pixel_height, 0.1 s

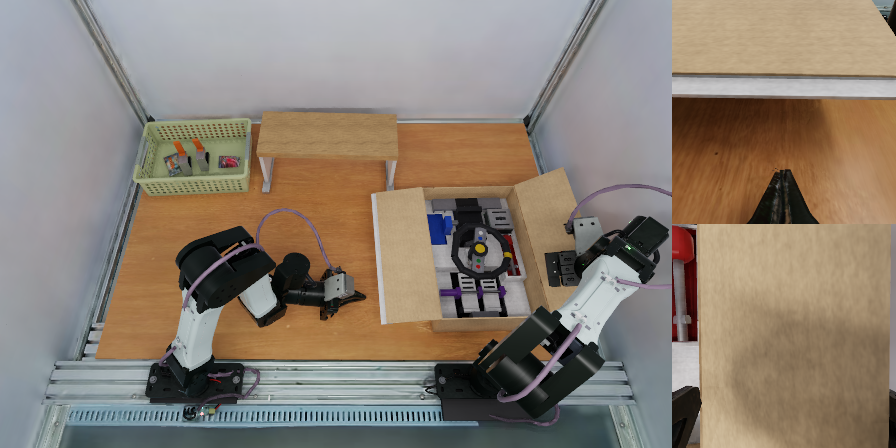R 495 811 369, 20 88 42, 98 -22 0, 91. L 53 922 343, 96 28 2, 2 -1 -100, 0. Camera 961, 0 86 50, 100 0 0

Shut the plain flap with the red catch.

R559262175501498507501 L361298039
